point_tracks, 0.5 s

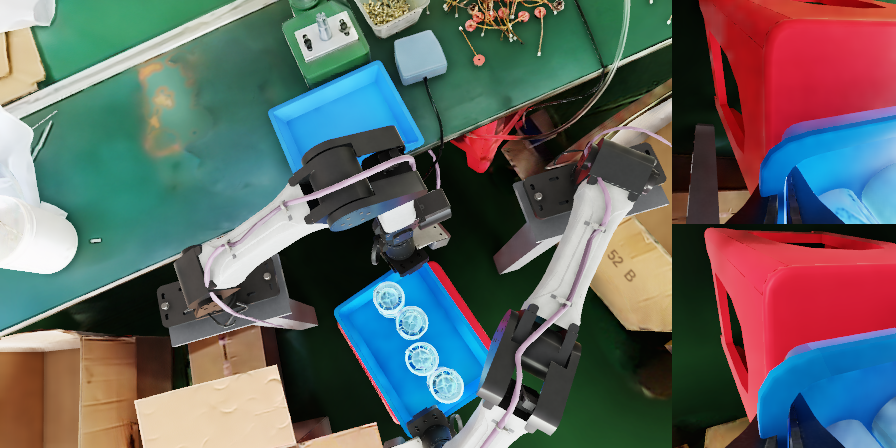R 175 374 959, -3 -5 100, -55 -83 -6, 3. L 143 90 1027, 24 52 82, 48 67 -57, 3. Camera 830, -14 -23 -96
0: (442.1, 449.7, 0.839)
1: (430.3, 423.3, 0.959)
2: (423.8, 413.6, 0.958)
10: (397.5, 238.6, 0.928)
11: (408.7, 271.6, 1.020)
12: (402.5, 263.5, 1.033)

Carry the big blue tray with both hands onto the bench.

0: (443.8, 450.3, 0.833)
1: (431.1, 422.2, 0.953)
2: (425.3, 413.8, 0.952)
10: (399.8, 236.5, 0.922)
11: (411.2, 268.8, 1.015)
12: (405.9, 261.6, 1.026)
